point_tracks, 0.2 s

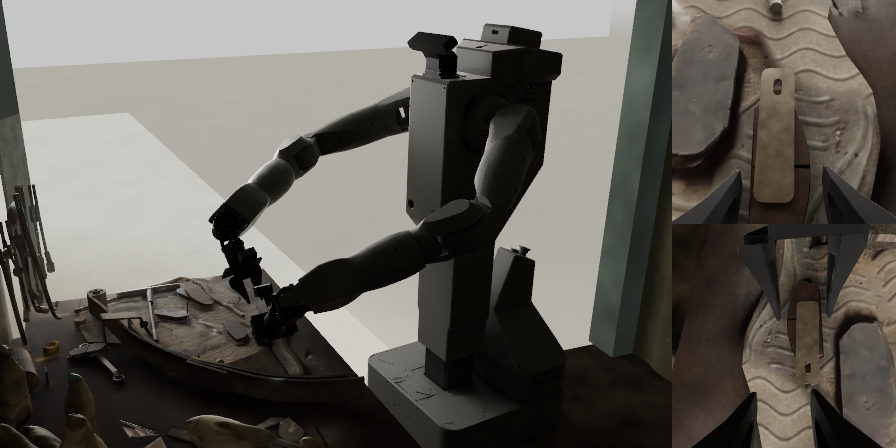R -212 191 1808, 41 87 -27, -87 28 -41, 33. L -176 280 1744, -33 47 82, 88 -18 45, 49. Base. Camera 876, 0 -94 -34
0: (236.9, 256.8, 1.840)
1: (263.5, 294.2, 1.819)
2: (244.8, 300.9, 1.797)
10: (278.4, 318.9, 1.646)
11: (278.5, 332.5, 1.760)
12: (253.1, 339.3, 1.729)
base: (0.000, 0.000, 0.000)

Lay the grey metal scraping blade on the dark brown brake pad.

0: (234.0, 252.4, 1.852)
1: (260.3, 289.6, 1.830)
2: (241.2, 296.3, 1.809)
10: (278.4, 318.9, 1.646)
11: (278.9, 332.4, 1.760)
12: (252.7, 339.4, 1.728)
